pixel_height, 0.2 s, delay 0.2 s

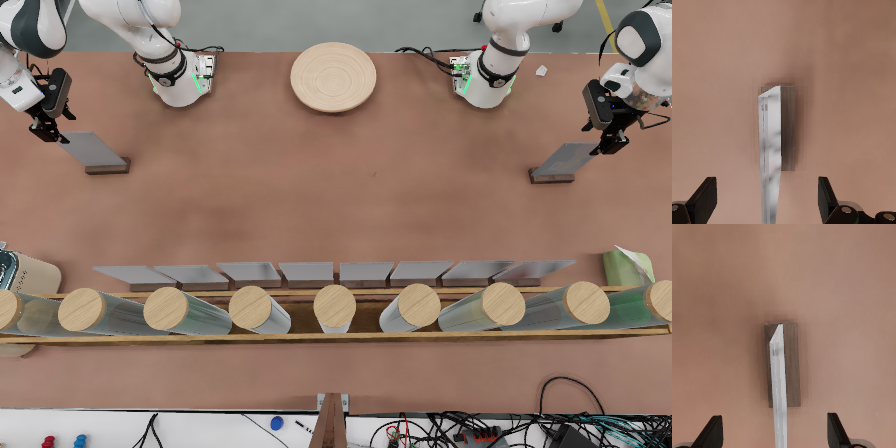R -733 842 591, 0 100 -1, 2 -1 -100, 75. L 687 846 556, 1 100 -2, -2 2 100, 74. Camera 1046, 0 94 35, 100 0 0

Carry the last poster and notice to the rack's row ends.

R072138177501497500460 L585147177503499501460
